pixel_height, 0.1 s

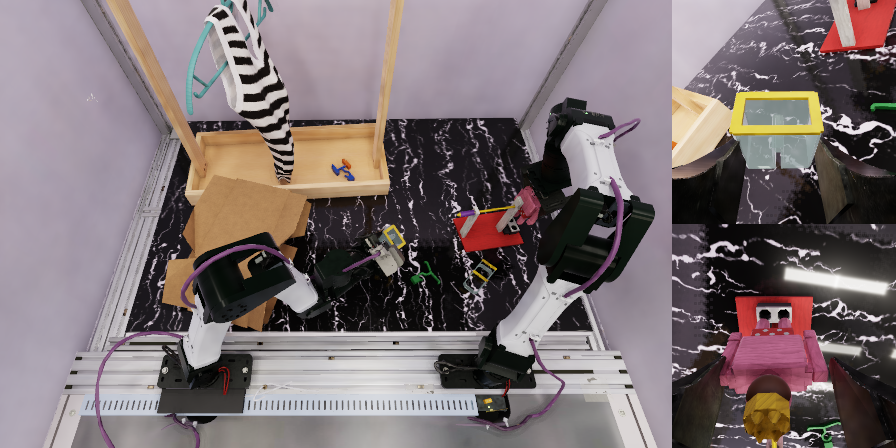R 465 710 484, 36 93 5, 17 -1 -99, 81. L 114 756 402, 79 2 62, 54 46 -70, 54. Camera 853, -1 86 51, 100 2 0

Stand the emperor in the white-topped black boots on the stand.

R531203130497500502484 L388239097500500500460
